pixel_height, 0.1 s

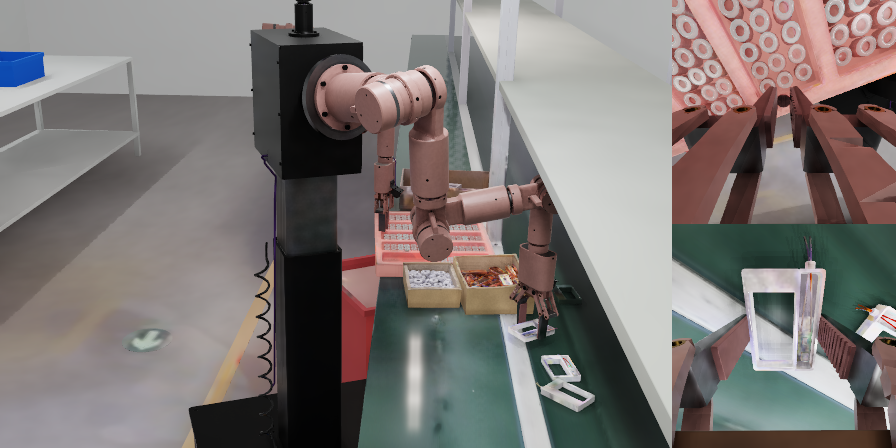R 433 821 1573, 1 100 0, 49 0 -87, 57. L 137 785 2143, -1 100 0, -41 0 -91, 11. Base. Camera 849, 0 34 94, 100 0 0

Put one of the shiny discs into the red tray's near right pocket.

R527329028500512500488 L384227064499510500499 B500500500
